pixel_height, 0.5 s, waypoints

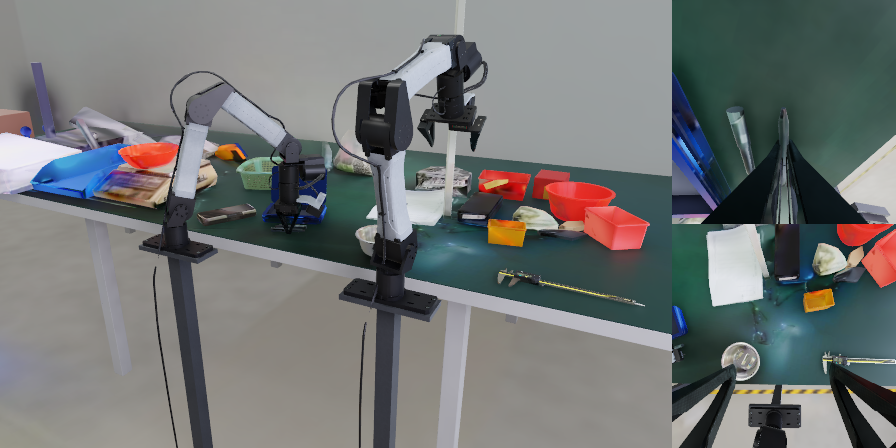R 277 260 1223, 18 90 41, 89 2 -45, 98. L -140 543 1393, -3 100 -1, -12 -1 -99, 8. Camera 559, 0 36 93, 100 1 0

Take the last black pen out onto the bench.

R453143299500500500500 L292228016501501498492
